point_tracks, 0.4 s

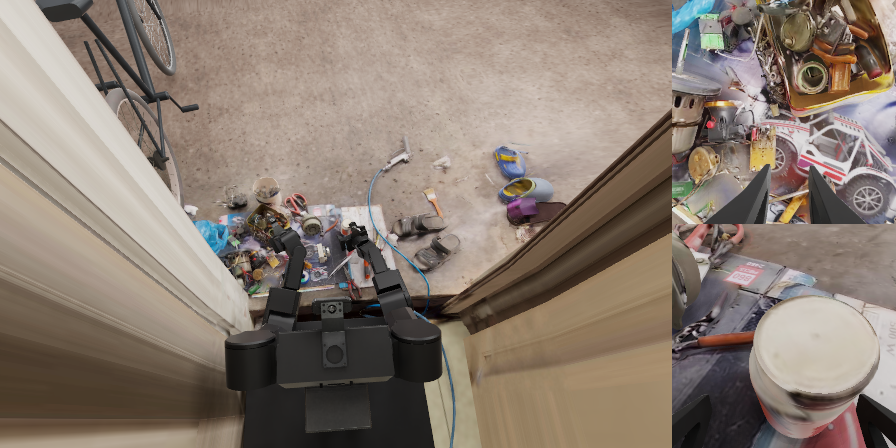R 49 39 1598, -49 -42 76, 84 -46 28, 89. L -234 67 1427, -38 4 92, 80 -49 35, 25. Camera 1438, 0 -49 -87
0: (360.9, 244.8, 1.506)
1: (336.6, 238.1, 1.582)
2: (356.6, 226.9, 1.613)
10: (285.8, 240.3, 1.316)
11: (283.2, 237.6, 1.435)
12: (273.9, 243.2, 1.419)

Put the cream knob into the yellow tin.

0: (367.0, 246.6, 1.482)
1: (342.1, 239.2, 1.558)
2: (362.5, 227.6, 1.586)
10: (285.3, 242.3, 1.320)
11: (282.6, 239.6, 1.439)
12: (273.0, 245.5, 1.422)
